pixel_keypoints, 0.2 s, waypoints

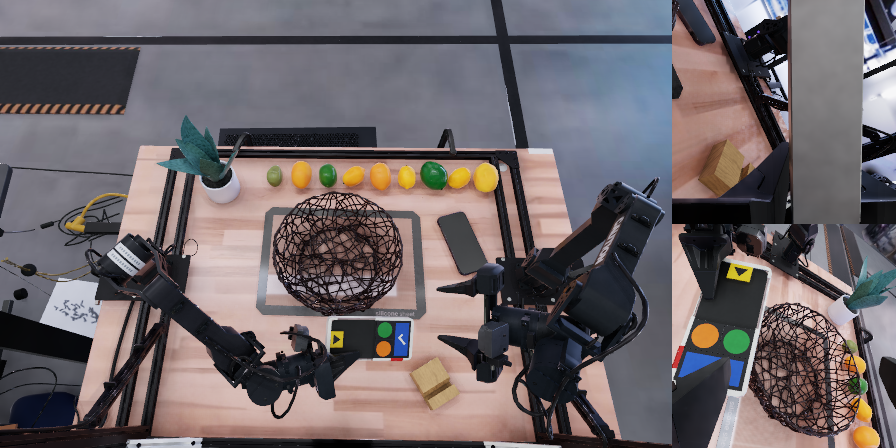R 182 150 692, -82 -5 57, -5 -99 -15, 79. L 32 253 797, 95 -18 24, 25 1 -97, 13. Camera 1038, 0 -41 -91

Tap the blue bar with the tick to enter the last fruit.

R685654500608678501608590500 L459735512519716534515712517
